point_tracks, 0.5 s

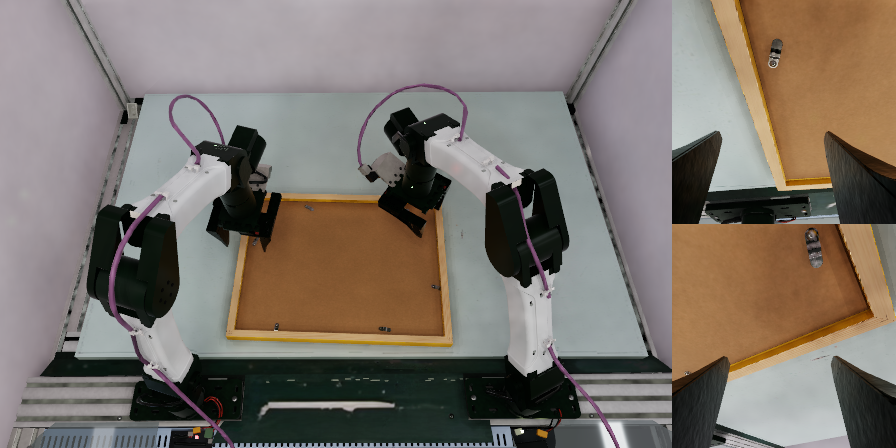R 187 -13 1028, 0 49 87, 56 -72 41, 75. L -183 34 994, 3 42 91, 98 14 -10, 76. Camera 946, -1 -50 -86
0: (435.1, 186.3, 0.923)
1: (413.7, 234.5, 1.009)
2: (435.6, 202.0, 1.047)
10: (233.1, 215.4, 0.885)
11: (269.1, 244.4, 0.989)
12: (223.6, 237.5, 0.999)

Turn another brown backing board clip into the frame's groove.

0: (423.2, 168.1, 0.937)
1: (411.9, 221.2, 1.017)
2: (414.2, 183.9, 1.065)
10: (233.3, 209.3, 0.930)
11: (266.9, 236.1, 1.037)
12: (221.9, 235.5, 1.039)
